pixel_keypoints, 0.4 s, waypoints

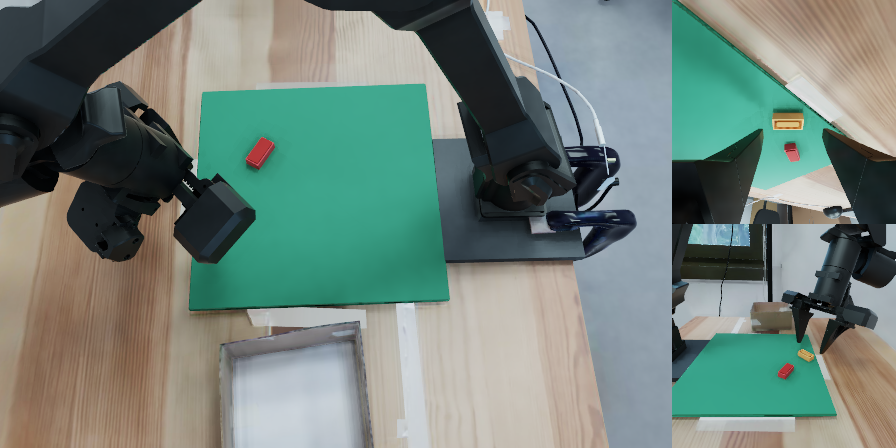R -131 -38 606, 28 14 95, -69 -66 30, 55. Camera 574, -1 -40 -92

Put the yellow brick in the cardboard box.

R300424537396489530353423527
